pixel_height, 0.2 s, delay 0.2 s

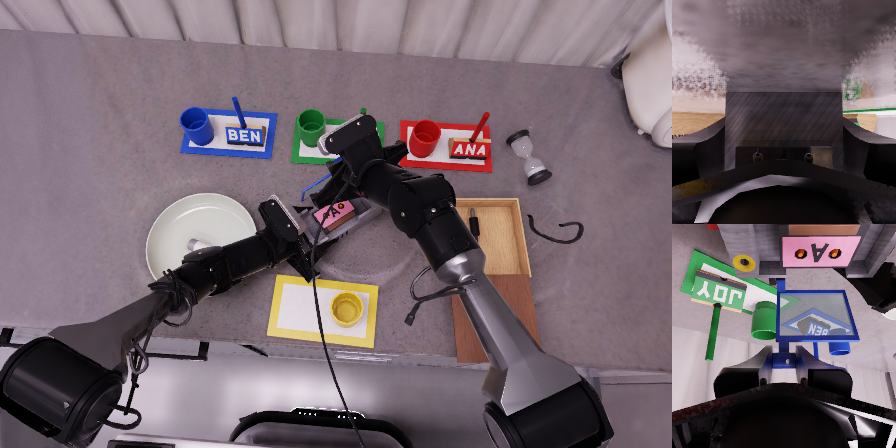R 11 617 338, -42 68 60, -82 0 -57, 22. L -27 737 270, 72 49 50, -57 0 82, 70. Camera 762, 1 94 35, 100 -1 0

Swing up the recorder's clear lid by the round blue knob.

R324141150504501503478 L317228025500499500459
